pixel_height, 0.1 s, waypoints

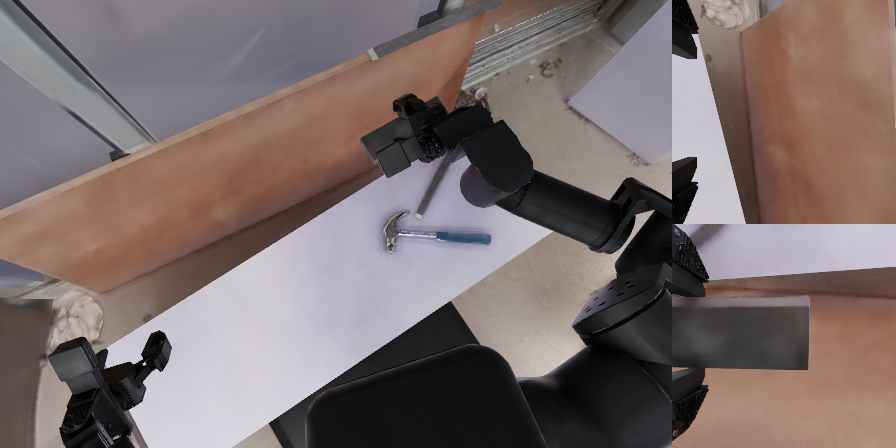R 147 920 397, -20 90 39, -45 -44 77, 61. L -376 888 -28, -19 81 55, 95 0 32, 82. Camera 1148, 0 98 21, 100 0 0

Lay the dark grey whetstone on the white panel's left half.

R399147220500500501458
